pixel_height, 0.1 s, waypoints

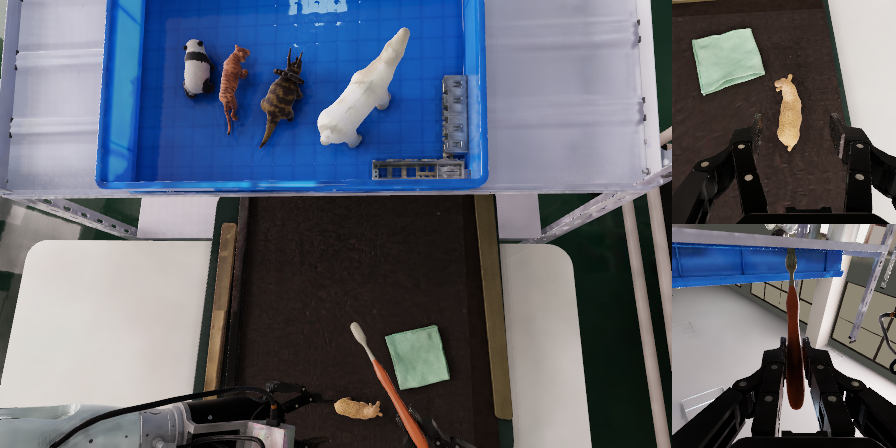R 33 558 -110, -58 -10 81, -81 14 -56, 13. L -91 728 -146, 71 70 -5, -7 1 -100, 54. Camera 895, -10 97 24, 99 10 0

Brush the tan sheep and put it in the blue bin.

R410420335500500500487 L330417143499501500501
